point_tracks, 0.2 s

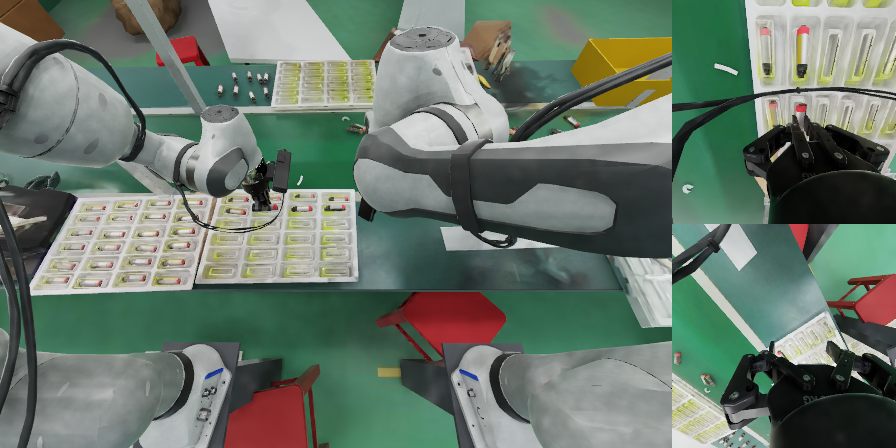R 99 -44 565, 2 46 89, -57 74 -37, 88. L -217 -57 771, 2 46 89, 0 89 -46, 14. Camera 708, -2 -45 -89
0: (387.1, 171.3, 0.458)
1: (389.7, 189.1, 0.585)
2: (366.3, 221.9, 0.545)
10: (256.0, 182.9, 0.665)
11: (266.9, 210.5, 0.764)
12: (268.3, 201.3, 0.779)

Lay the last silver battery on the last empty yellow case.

0: (387.1, 171.3, 0.458)
1: (389.7, 189.2, 0.585)
2: (366.3, 221.9, 0.545)
10: (257.2, 184.1, 0.669)
11: (268.2, 209.5, 0.772)
12: (269.0, 204.0, 0.781)
